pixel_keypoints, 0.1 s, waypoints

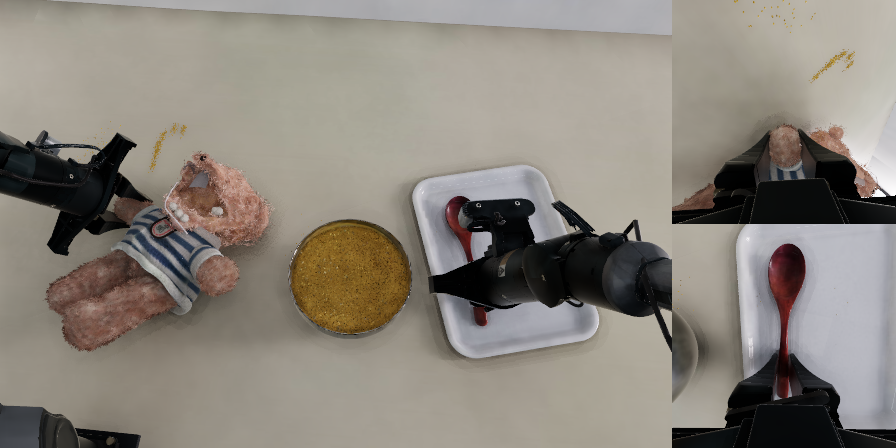R 182 79 728, -13 19 97, 99 -3 14, 13. L -270 -20 750, 43 22 88, 55 -83 -6, 30. Camera 706, 0 -44 -90

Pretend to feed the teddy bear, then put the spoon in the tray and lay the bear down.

R676574496627589498643587496 L222440502302469503294487501
